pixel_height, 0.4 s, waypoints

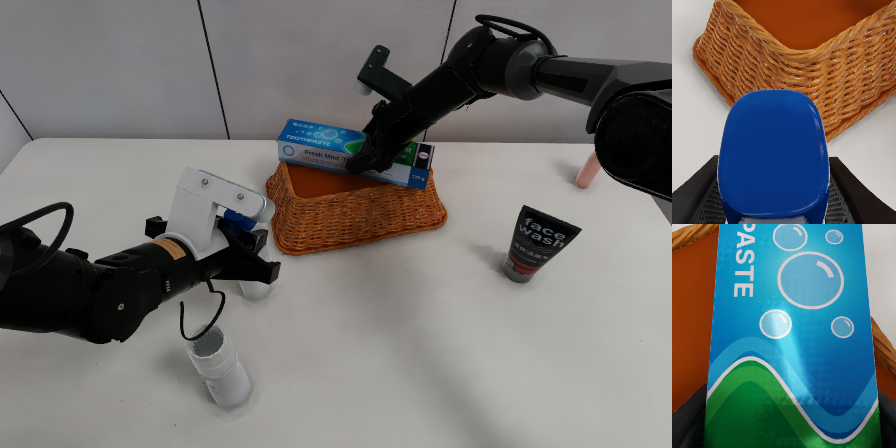R 41 417 506, -61 77 18, 28 0 96, 56. L -111 404 332, 34 55 77, 91 1 -41, 39. Camera 531, 1 76 65, 100 -1 0

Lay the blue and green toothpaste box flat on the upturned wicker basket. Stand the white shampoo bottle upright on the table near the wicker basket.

R357155110500498500527 L242247109494500502523
